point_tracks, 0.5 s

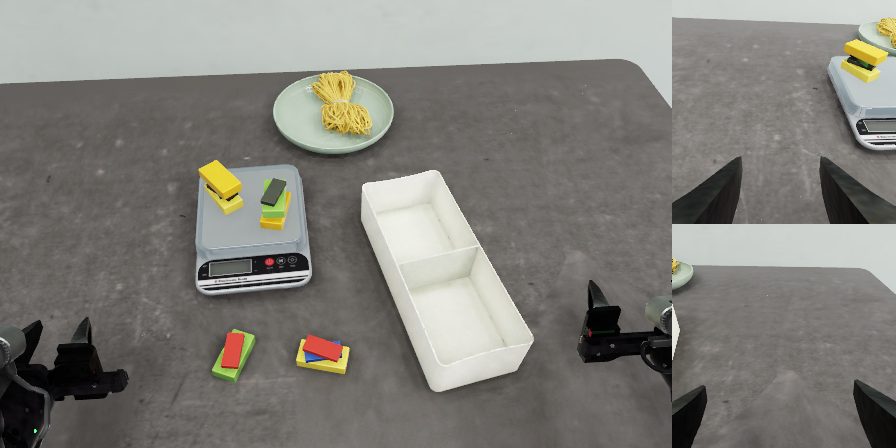R 318 69 600, -3 -55 84, 100 -6 0, 88. L -271 106 558, -4 -48 88, 100 -6 1, 46. Camera 609, 0 -65 -76
0: (701.3, 377.0, 0.500)
1: (585.9, 292.2, 0.600)
2: (687.9, 286.5, 0.600)
10: (1.4, 429.4, 0.453)
11: (93.6, 330.0, 0.558)
12: (26.3, 334.2, 0.558)

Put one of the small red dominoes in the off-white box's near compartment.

10: (133.6, 341.6, 0.467)
11: (206.2, 338.9, 0.585)
12: (146.9, 337.3, 0.586)
